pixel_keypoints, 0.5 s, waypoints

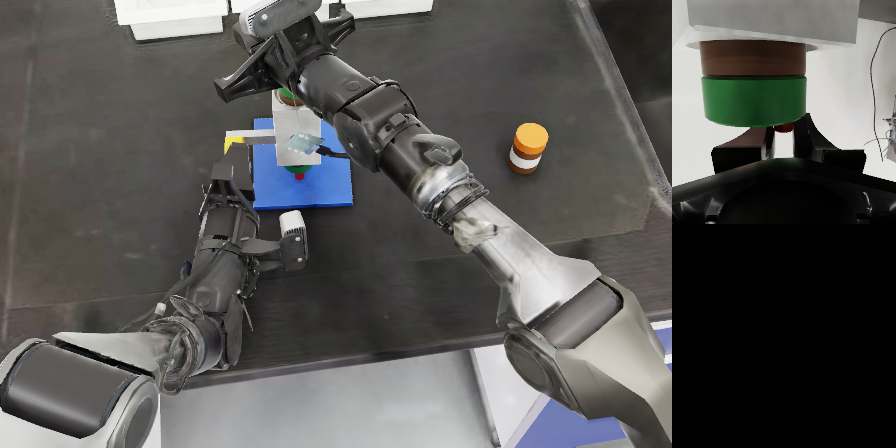R -93 -218 823, -59 -56 58, -80 51 -32, 13. L -111 -75 861, 10 -85 52, 1 -52 -85, 20. Camera 819, 0 -53 -85

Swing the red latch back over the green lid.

R486299474433228484412246485 L387537501402391504406418499
